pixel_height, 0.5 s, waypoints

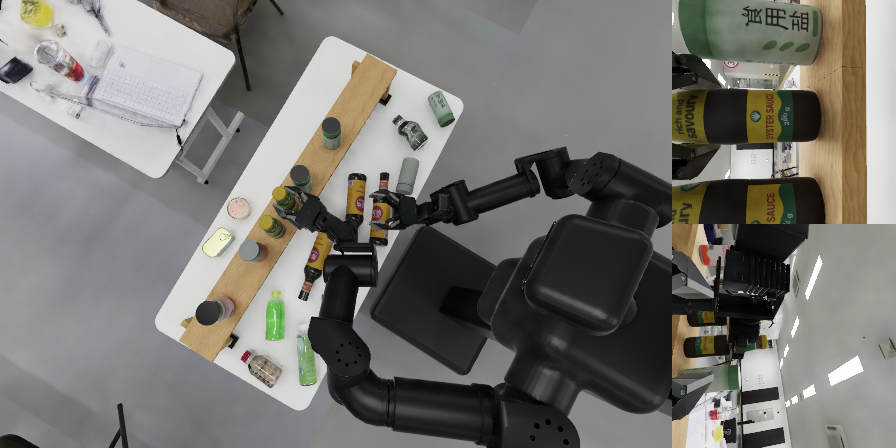R 102 895 171, -96 -28 5, 3 8 100, 72. L -142 888 198, -82 25 51, -52 1 -85, 48. Camera 1124, 0 99 14, 100 0 0

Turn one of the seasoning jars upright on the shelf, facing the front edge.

R372209229500500500501 L284199238500500501517
